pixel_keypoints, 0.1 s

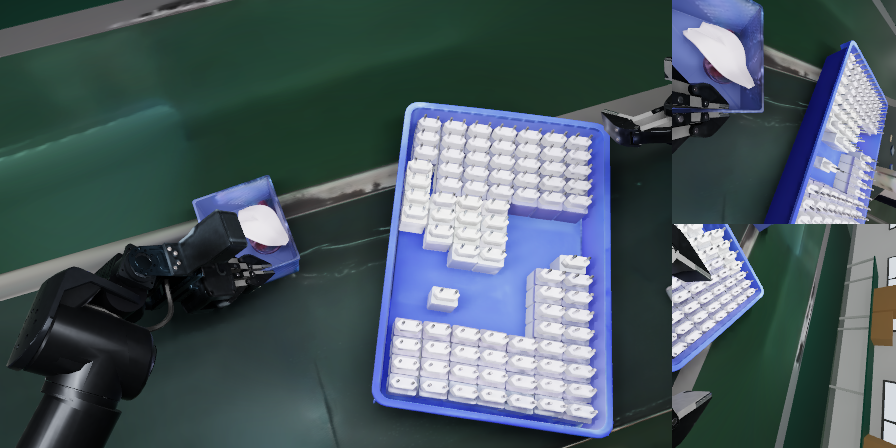R 357 -164 718, -51 -39 77, 77 -60 21, 107. L -107 69 812, 64 3 77, 36 87 -33, 4. Camera 848, 0 -35 -94

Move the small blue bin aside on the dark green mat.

L350577487425582489420563488
